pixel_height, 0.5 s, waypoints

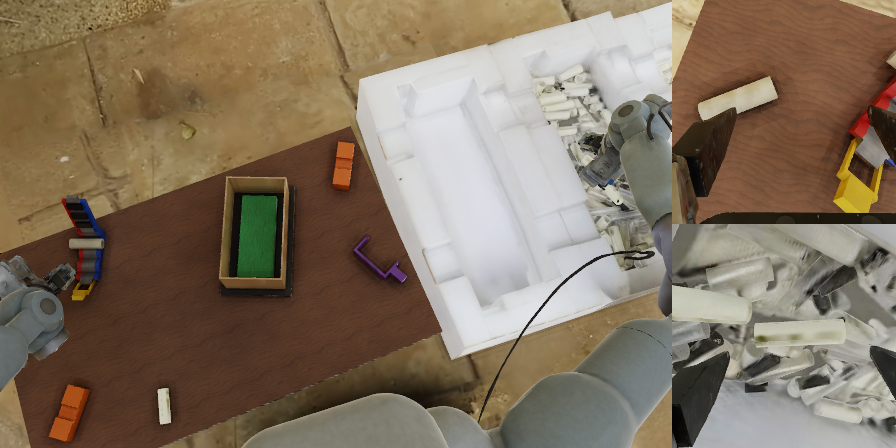R 573 1292 545, 18 96 20, -73 0 68, 90. L -560 1220 266, -34 86 37, 74 0 67, 84. Camera 1447, 0 95 30, 100 0 0

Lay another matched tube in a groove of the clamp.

R601165155500500500501 L030303222500459499499
